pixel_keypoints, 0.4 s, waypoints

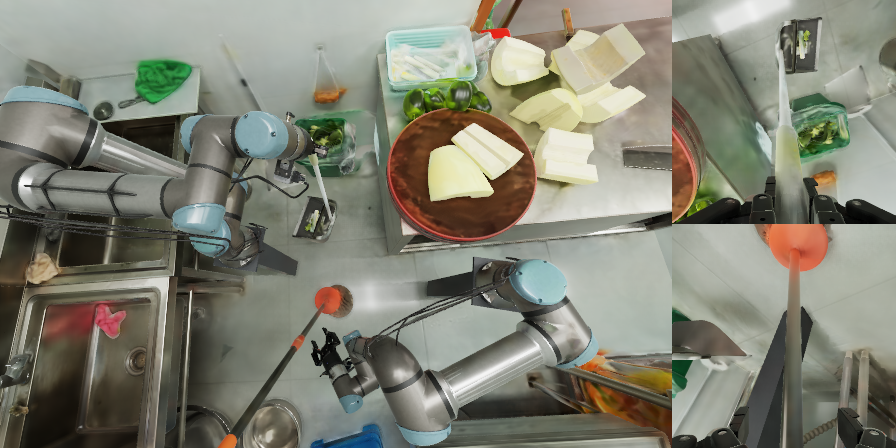R -76 488 1227, -44 -50 74, -62 77 15, 75. L -68 -208 757, 19 -20 96, -94 -32 12, 25. Camera 984, -8 -25 -97

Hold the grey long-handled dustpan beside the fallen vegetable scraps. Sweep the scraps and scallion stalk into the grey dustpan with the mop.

R497708485493659485477685487 L446382468464386469470391472
